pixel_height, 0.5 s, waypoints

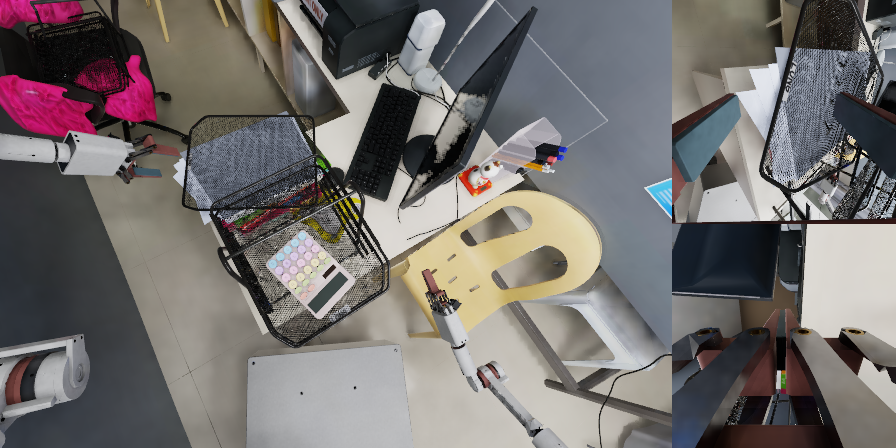R 331 782 102, -40 -17 90, -7 99 15, 0. L -345 638 343, 54 77 35, 69 -64 34, 78. Base. Head 20 38. Camera 796, 9 95 30, 100 -9 0

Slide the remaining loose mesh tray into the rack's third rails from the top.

R427275013500500500500 L160176149485508514500 B500500500 E499499
